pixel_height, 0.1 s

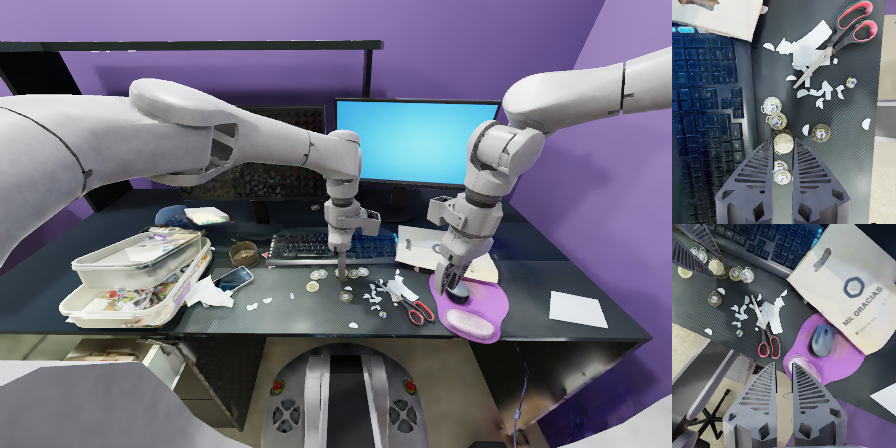R 259 466 386, 0 100 0, 90 0 44, 28. L 15 546 517, 0 100 0, -4 0 -100, 34. Base. Camera 579, 0 59 81, 100 0 0

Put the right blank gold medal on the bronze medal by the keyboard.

R446287113500500500501 L342271029500499500497 B500500500
